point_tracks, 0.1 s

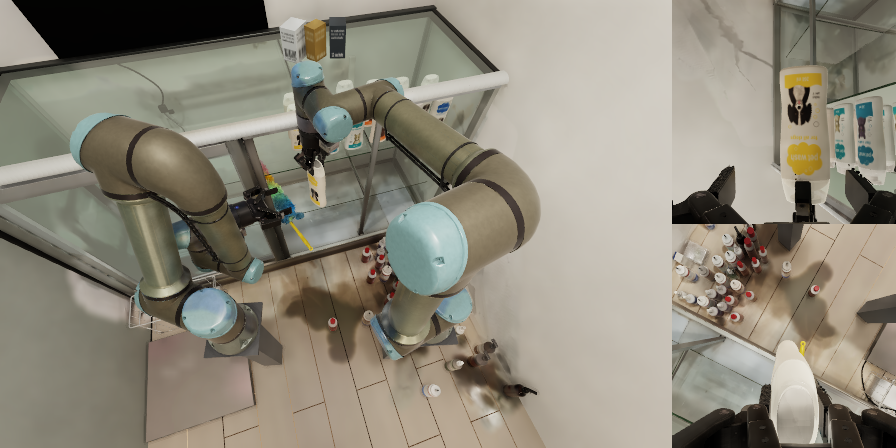R -64 -178 910, 0 52 85, -71 60 -37, 37. L -162 -77 894, 82 -36 44, -54 -72 43, 88. Camera 1631, 1 -52 -86
0: (313.4, 138.8, 0.808)
1: (322.4, 163.5, 0.920)
2: (309.2, 172.8, 0.899)
10: (247.4, 212.4, 0.841)
11: (276.4, 188.0, 0.917)
12: (292.4, 211.6, 0.871)

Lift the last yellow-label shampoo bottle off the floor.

0: (312.6, 131.6, 0.774)
1: (317.3, 161.1, 0.880)
2: (312.4, 164.4, 0.873)
10: (247.4, 212.5, 0.841)
11: (276.4, 188.0, 0.917)
12: (292.4, 211.6, 0.871)
